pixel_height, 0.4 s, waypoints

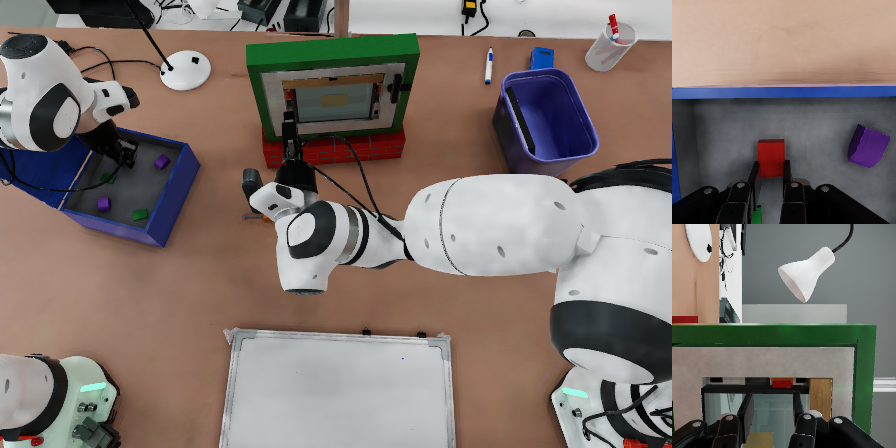R -86 701 507, -12 1 99, -2 -100 1, 38. L -483 845 501, 1 100 0, 97 -1 -26, 21. Camera 927, 1 93 38, 100 -1 0

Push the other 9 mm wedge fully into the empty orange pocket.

R316152234501505502501 L116150132499499500479
